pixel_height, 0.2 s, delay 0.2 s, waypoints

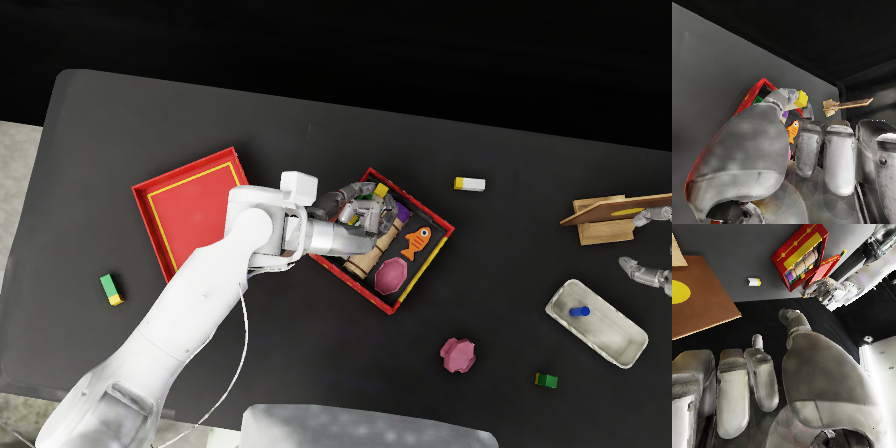R 408 791 124, -59 77 26, -41 0 -91, 47, tips -54 -66 198, -50 -123 198, -26 -77 96, -8 -80 90, 10 -87 79. L 67 885 219, 59 28 76, 80 -4 -60, 15, tips -44 83 191, -43 107 191, -25 79 99, -6 81 93, 14 87 84. Camera 1030, 0 98 19, 100 0 0

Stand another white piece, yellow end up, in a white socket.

R636244238500500500501t500500500i500501500r500500500 L378198123500500500485t500500500i500500500
